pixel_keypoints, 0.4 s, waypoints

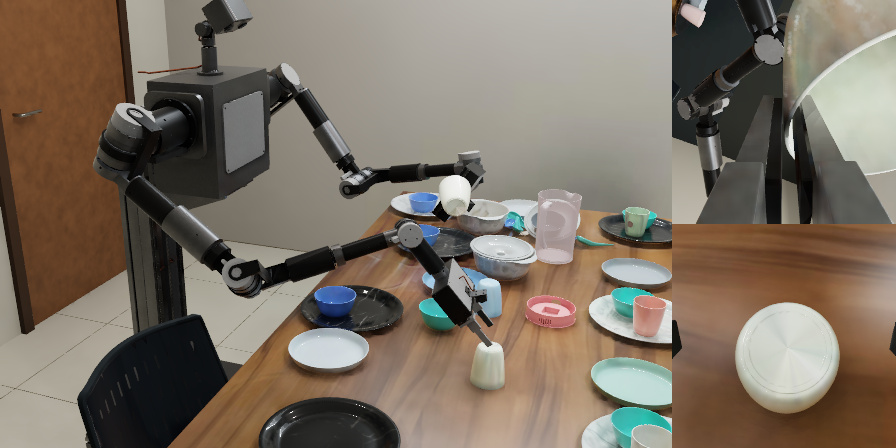R 334 237 1633, 63 76 13, -22 34 -91, 82. L 272 -56 1819, -40 23 -89, 50 -76 -42, 4. Camera 907, 0 -94 -34

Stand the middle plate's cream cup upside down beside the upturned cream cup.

R617600501650645502648677502 L631445504625448503622456500
